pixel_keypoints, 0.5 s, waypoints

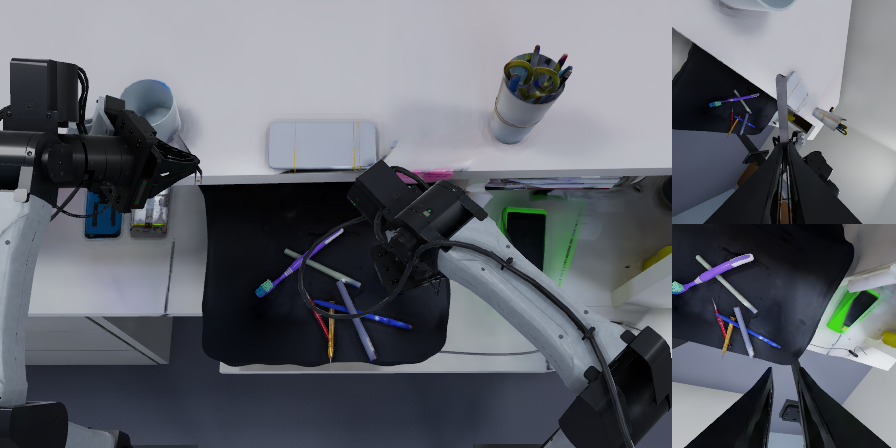R 104 65 912, 3 26 96, 93 -36 7, 27. L -182 -74 801, 67 -5 74, 44 -78 -45, 8. Camera 1049, 1 -36 -93

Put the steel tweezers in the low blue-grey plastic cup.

R507533588492580572518564575 L178297497283256469289285459
